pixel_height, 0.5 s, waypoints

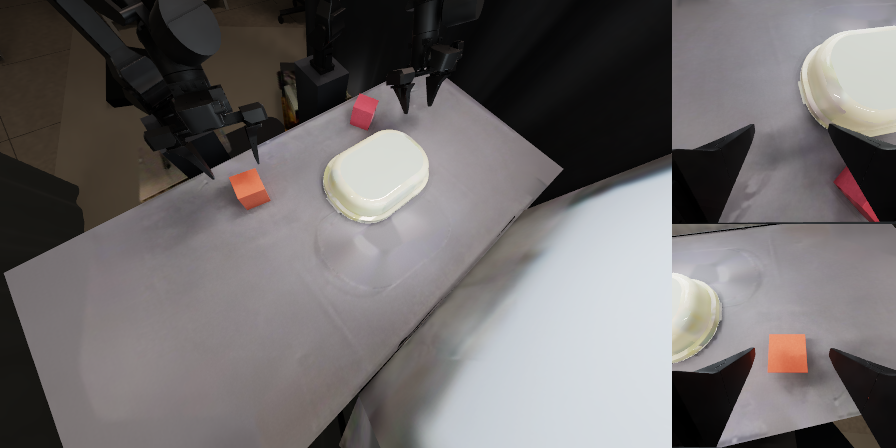R -169 332 234, 29 79 -54, -88 1 -47, 85. L 271 360 492, 25 82 -52, -88 -3 -47, 85. Camera 441, 10 94 33, 99 -11 0

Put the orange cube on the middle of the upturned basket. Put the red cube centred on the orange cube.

R234165109500500500501 L377096091518438517501
